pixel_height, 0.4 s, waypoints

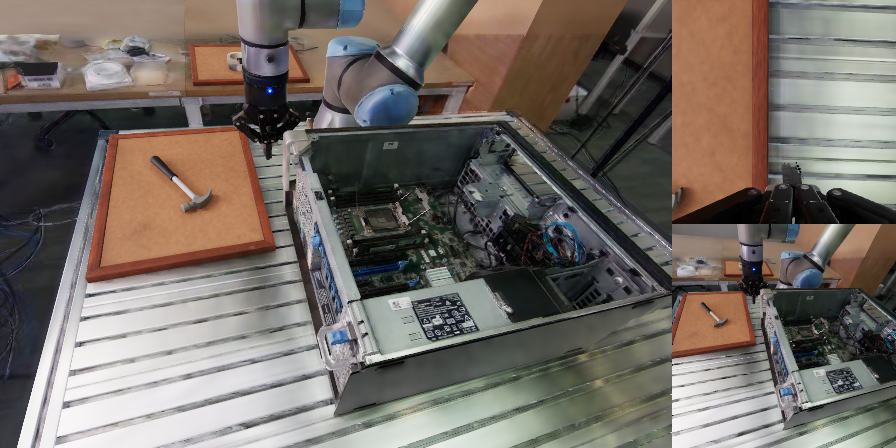R -88 427 588, 1 100 0, 95 -1 31, 1. Camera 508, 9 73 68, 99 -12 0

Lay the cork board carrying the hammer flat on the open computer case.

R269157067500500500499
